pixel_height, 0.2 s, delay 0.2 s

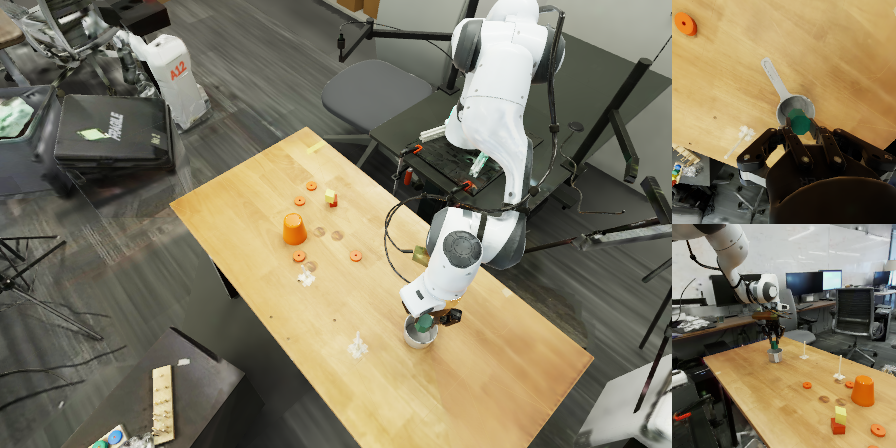R 224 932 374, 0 100 1, 94 1 -34, 37. Camera 1042, 0 81 58, 100 0 0

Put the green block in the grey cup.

R424325096500500500463
